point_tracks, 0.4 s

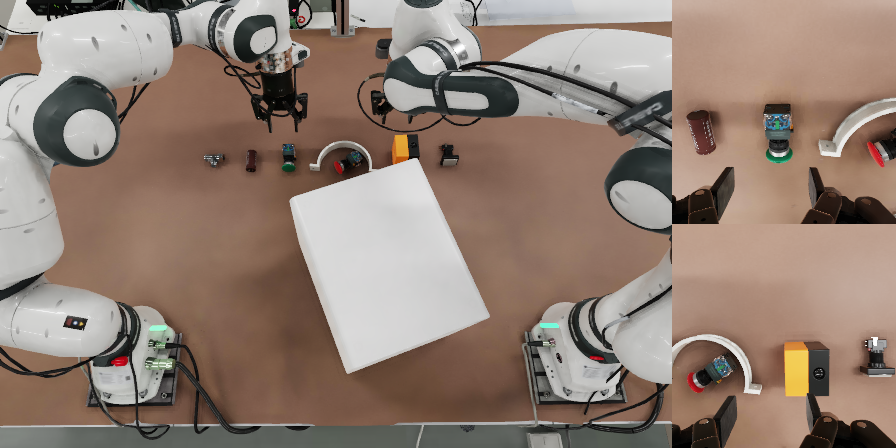R 151 -261 1000, 1 34 94, 100 -2 -1, 62. L -140 -254 1072, 2 66 75, 100 -2 -1, 66. Camera 1040, -2 -35 -94
0: (403.8, 87.5, 0.887)
1: (380.2, 119.7, 1.000)
2: (413.2, 119.1, 1.000)
10: (278.0, 87.7, 0.982)
11: (299.7, 128.6, 1.072)
12: (267.6, 129.2, 1.072)

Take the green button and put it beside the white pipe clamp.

done
